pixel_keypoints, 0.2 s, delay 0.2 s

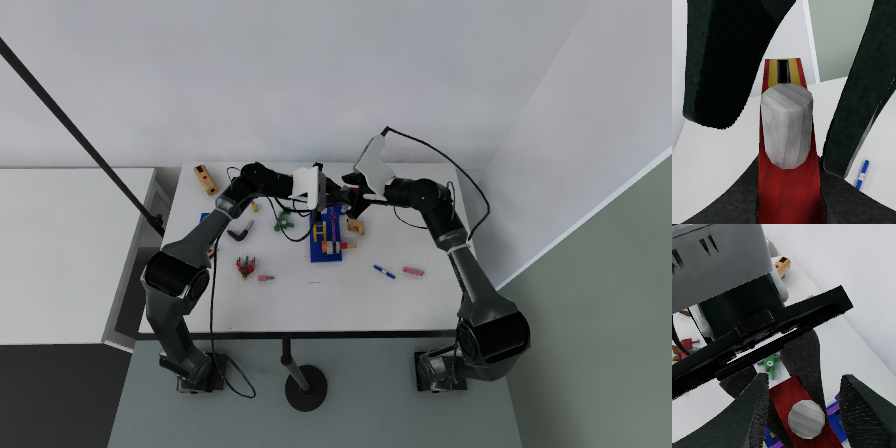R 17 -83 785, -72 -15 67, 49 -80 35, 42. L 17 -64 837, 91 13 40, -1 96 -30, 22. Camera 980, 1 -50 -87

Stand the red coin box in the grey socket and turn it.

R550452499506451509510440490 L460448500507467504507455496
